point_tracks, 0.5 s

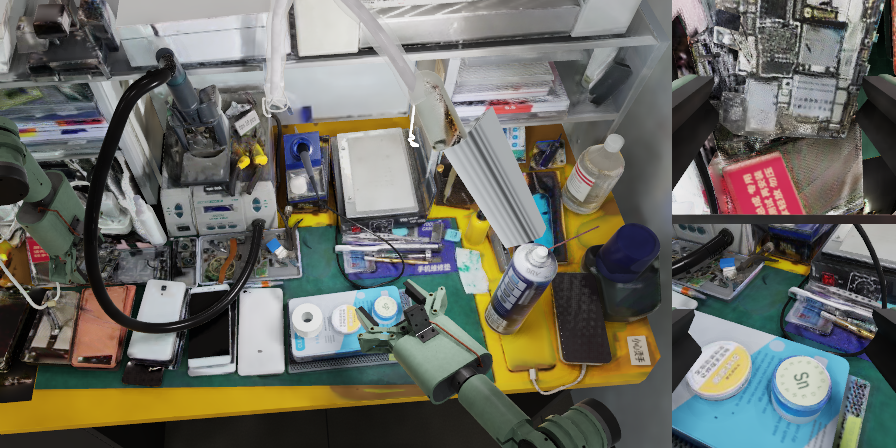R 73 115 903, -46 -43 77, 86 -43 27, 75. L -434 62 1026, 0 53 85, -18 84 -52, 65. Camera 941, 0 -52 -85
0: (428.8, 344.7, 0.810)
1: (357.1, 313.3, 0.890)
2: (408.6, 284.3, 0.916)
10: (61.0, 223.3, 0.924)
11: (78.4, 281.0, 1.003)
12: (97.9, 238.9, 1.048)

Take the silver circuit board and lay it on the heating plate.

0: (428.8, 344.9, 0.810)
1: (357.0, 313.4, 0.890)
2: (408.6, 284.5, 0.916)
10: (56.4, 215.2, 0.900)
11: (75.8, 273.5, 0.982)
12: (94.4, 232.9, 1.023)
